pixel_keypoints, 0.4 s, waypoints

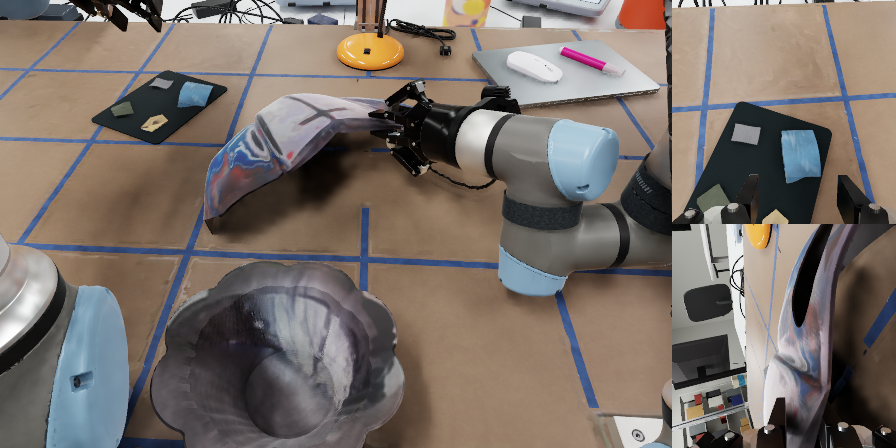R 64 -152 677, -61 -28 74, 14 88 45, 22. L -308 -316 714, 13 16 98, 99 8 -14, 54. Camera 481, -1 -68 -73

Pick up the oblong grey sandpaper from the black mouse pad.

R604365500542339507543359493 L256247692321268657289259660
